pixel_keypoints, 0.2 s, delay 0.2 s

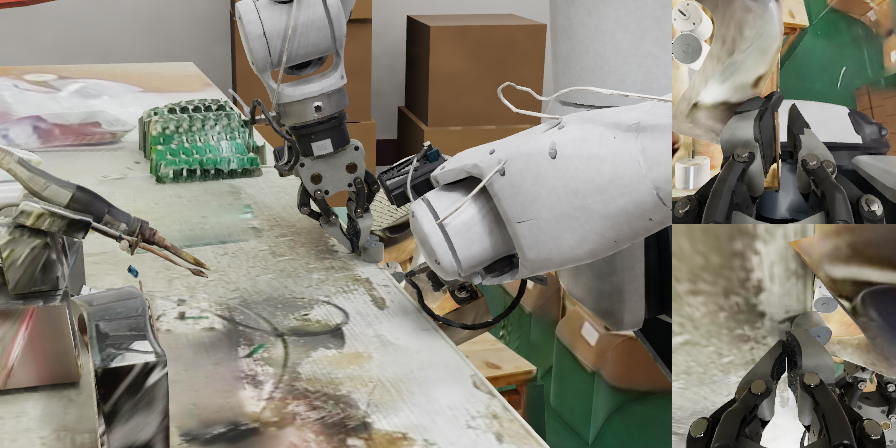R 18 24 1055, 26 93 28, 95 -30 12, 0. L 145 53 1032, 10 24 97, 89 -45 2, 3. Camera 357, 0 -95 -30

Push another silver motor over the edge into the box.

R507362502527521502544513502 L639538500642568500627579500
